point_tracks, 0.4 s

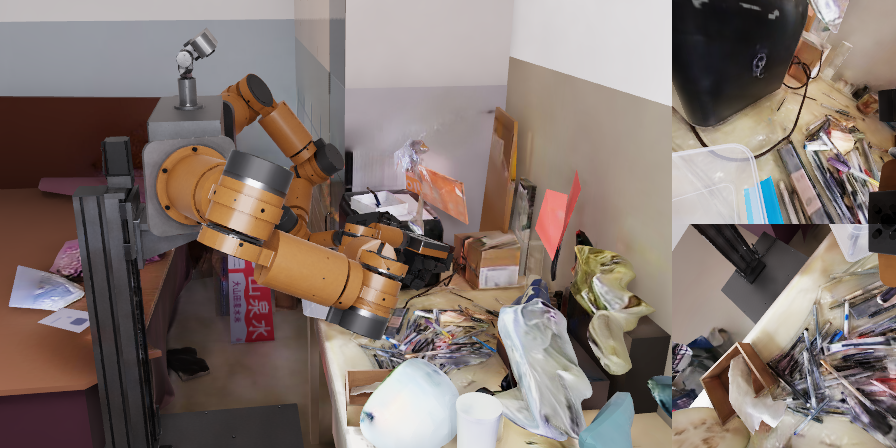R 184 150 1879, -36 87 34, -93 -31 -18, 31, tips -97 -79 144, -91 -108 147, -67 -125 145, -37 -90 42, -19 -109 34. L 175 123 1987, 60 67 43, 79 -58 -21, 8, tips -97 83 139, -83 96 139, -52 100 132, -37 90 42, -18 109 35. Camera 984, 0 -94 -34
0: (421.8, 241.2, 1.838)
1: (412.6, 282.1, 1.884)
2: (395.4, 276.5, 1.875)
3: (-0.097, -0.079, 0.144)
4: (-0.091, -0.108, 0.147)
5: (-0.067, -0.125, 0.145)
6: (-0.037, -0.090, 0.042)
7: (-0.019, -0.109, 0.034)
10: (372.8, 239.4, 1.935)
11: (401.1, 264.3, 1.984)
12: (393.2, 269.9, 1.990)
13: (-0.097, 0.083, 0.139)
14: (-0.083, 0.096, 0.139)
15: (-0.052, 0.100, 0.132)
16: (-0.037, 0.090, 0.042)
17: (-0.018, 0.109, 0.035)

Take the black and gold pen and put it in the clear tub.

0: (418.9, 245.9, 1.845)
1: (409.1, 286.3, 1.891)
2: (392.2, 280.5, 1.882)
4: (-0.092, -0.109, 0.148)
10: (372.8, 239.4, 1.936)
11: (400.9, 264.5, 1.985)
12: (393.3, 269.7, 1.990)
13: (-0.097, 0.083, 0.140)
15: (-0.051, 0.100, 0.132)
16: (-0.037, 0.091, 0.042)
17: (-0.018, 0.109, 0.036)
